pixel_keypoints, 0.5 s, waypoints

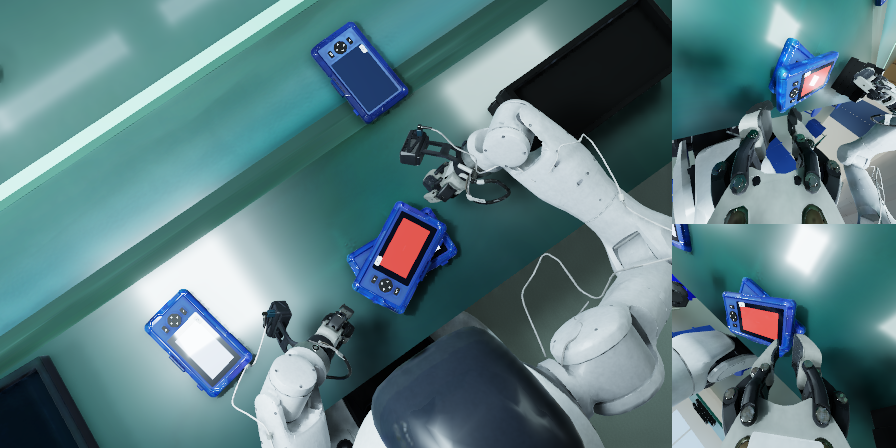R 188 -60 1342, -46 39 80, 35 -74 57, 18. L 17 179 1308, 39 -39 83, 32 -79 -52, 18. Camera 1445, 0 -14 -99

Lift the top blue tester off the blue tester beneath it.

R634411508598467507601453503 L498689514530634510527649506
